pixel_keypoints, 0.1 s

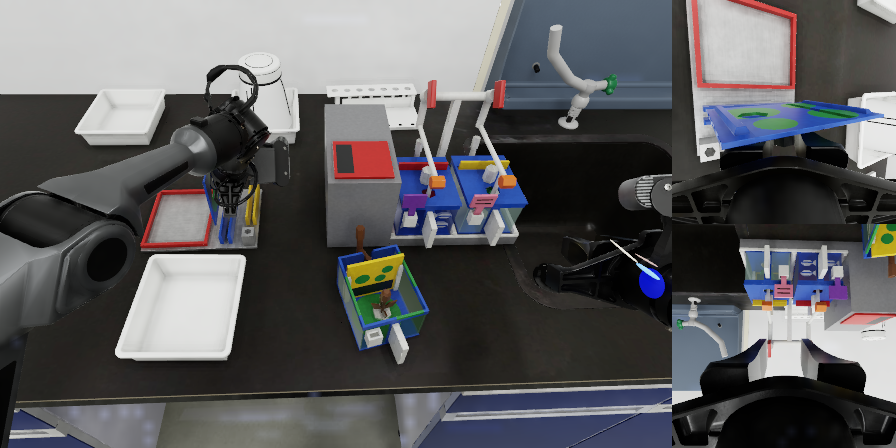R 271 26 422, -7 -27 96, -100 4 -6, 30. L -202 -81 714, -34 19 92, -5 -98 18, 20. Camera 604, 3 -66 -75

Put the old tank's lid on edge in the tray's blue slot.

R853611500771534500730538500 L403415530397440524397456529
